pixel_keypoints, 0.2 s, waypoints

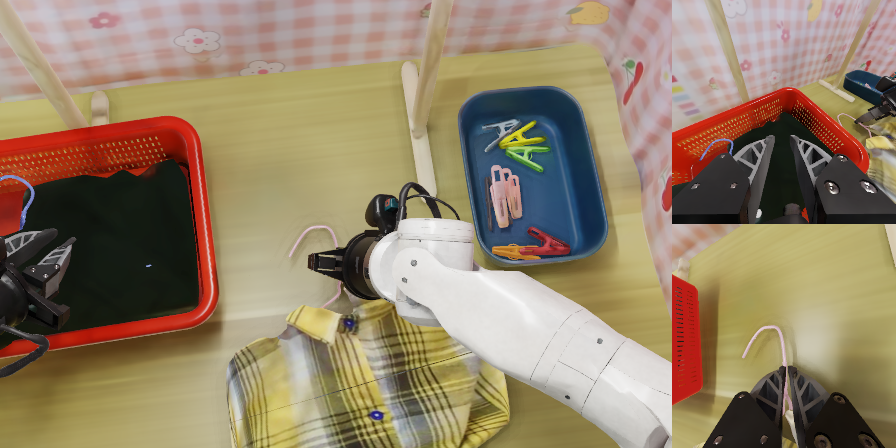R 5 56 1077, -38 1 93, 92 8 38, 5. L -304 22 916, 38 -47 80, 89 42 -18, 20. Camera 1057, 0 -36 -93

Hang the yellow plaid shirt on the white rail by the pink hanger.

R552578441498553445513553445 L146621500236541501209520500
